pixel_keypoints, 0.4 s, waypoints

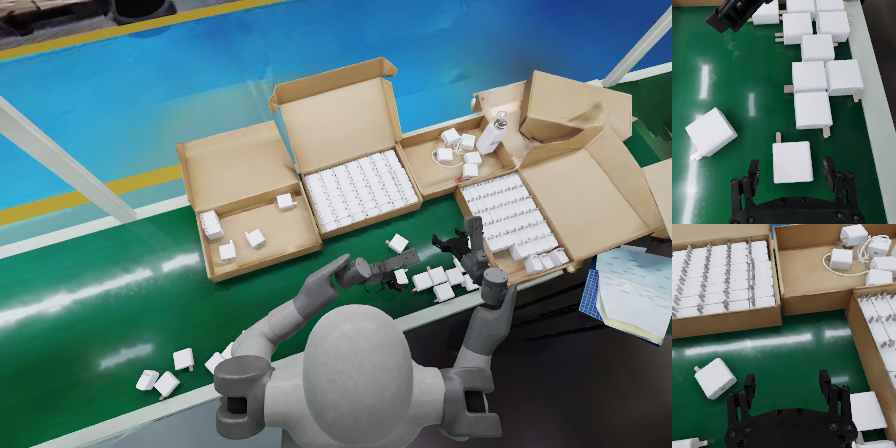R 354 36 1173, -23 -50 83, 96 -23 13, 70. L 197 162 1178, 61 11 78, 32 87 -37, 70. Camera 1219, 1 -38 -92

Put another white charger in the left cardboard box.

L544581539567602536556560538
